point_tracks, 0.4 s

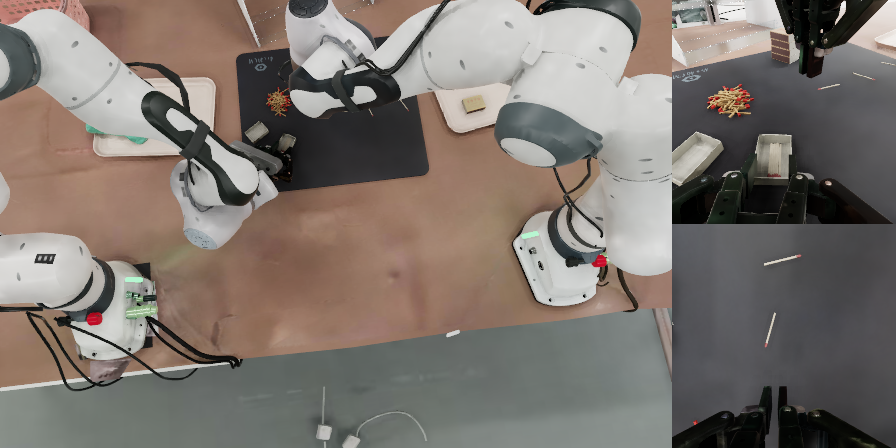R -46 -287 1082, 1 25 97, 25 94 -25, 11. L -136 -189 1105, 38 -63 67, 90 42 -12, 32. Camera 1040, -1 -25 -97
0: (314.4, 79.9, 0.966)
1: (315.7, 102.2, 1.086)
2: (318.7, 113.2, 1.079)
10: (258.2, 175.9, 1.025)
11: (291.2, 153.4, 1.102)
12: (272.9, 145.1, 1.108)

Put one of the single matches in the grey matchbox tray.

0: (329.1, 73.7, 0.981)
1: (330.7, 95.9, 1.101)
2: (329.9, 107.3, 1.093)
10: (258.1, 175.9, 1.025)
11: (291.2, 153.3, 1.102)
12: (272.9, 145.1, 1.108)
